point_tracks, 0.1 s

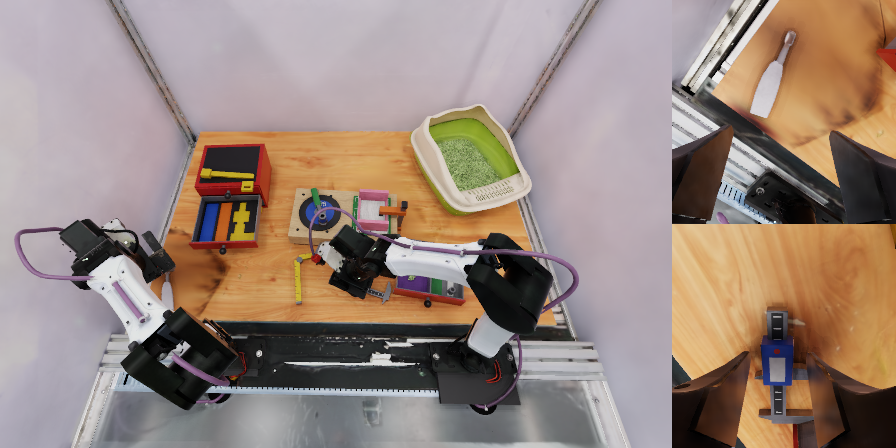R 54 165 867, -32 37 87, 33 -82 47, 47. L -446 130 769, -28 12 95, 77 -56 30, 86. Camera 854, -2 -50 -86
0: (374.3, 273.9, 0.763)
1: (351.9, 295.6, 0.851)
2: (359.3, 273.5, 0.883)
10: (136.1, 280.0, 0.655)
11: (172.2, 264.6, 0.785)
12: (130.9, 291.4, 0.753)

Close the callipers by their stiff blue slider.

0: (374.7, 274.7, 0.764)
1: (352.5, 296.1, 0.853)
2: (360.1, 274.3, 0.884)
10: (136.1, 280.0, 0.655)
11: (172.4, 264.4, 0.785)
12: (130.6, 291.5, 0.753)
